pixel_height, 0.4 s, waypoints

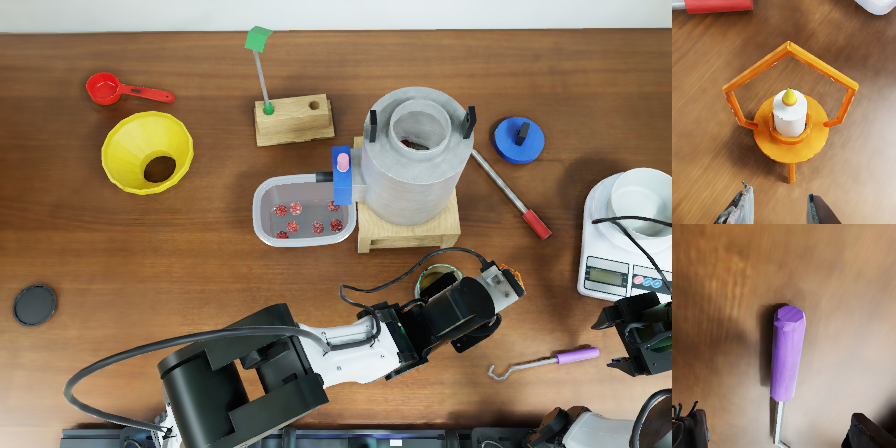R 385 827 117, -27 96 -7, 25 0 -97, 42. L 212 833 190, 64 64 43, 54 3 -84, 22. Camera 898, -1 94 35, 100 1 0

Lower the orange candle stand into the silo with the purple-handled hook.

R604348066498505502499 L488296078500500496499
